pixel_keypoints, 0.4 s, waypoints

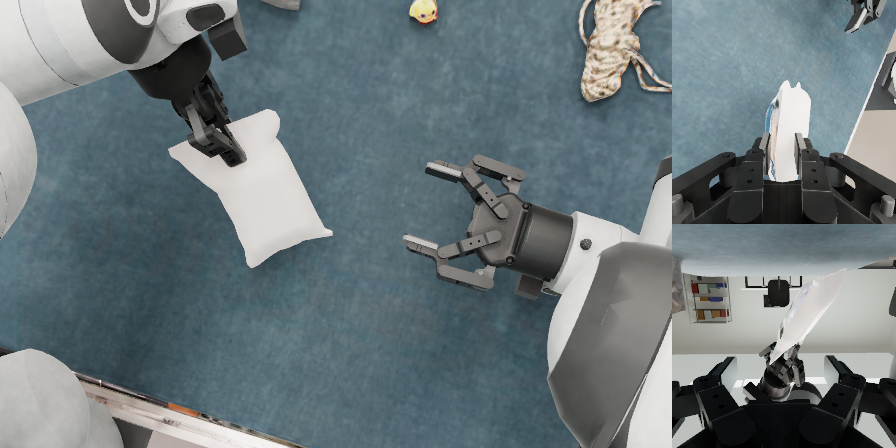R 94 -21 904, -95 -31 8, -32 92 -23, 76. L -112 -86 873, 35 55 76, 21 75 -63, 21. Camera 1022, 0 -24 -97

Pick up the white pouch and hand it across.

R692523500600409500572535499 L423268425447388462449362443
